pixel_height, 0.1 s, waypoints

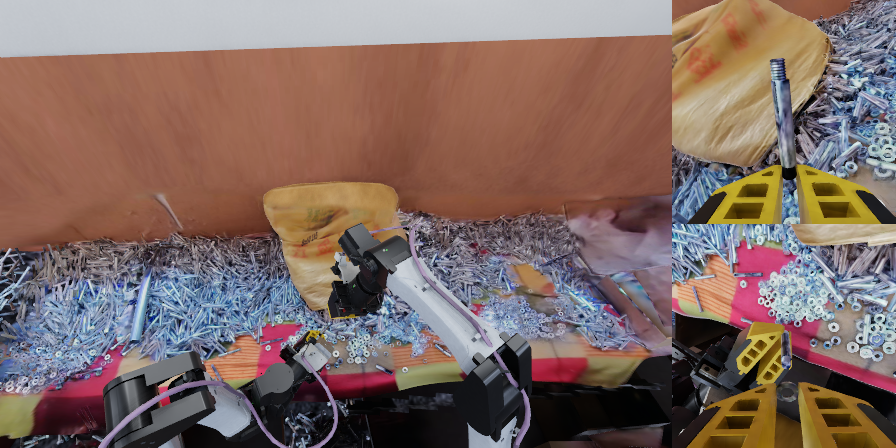R 11 676 359, -44 90 -3, 87 43 25, 13. L -38 766 346, 48 15 86, 75 43 -50, 7. Camera 1189, 1 73 69, 100 -1 0

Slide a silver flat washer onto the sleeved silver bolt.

R336317499497497500487 L318337424500500500493
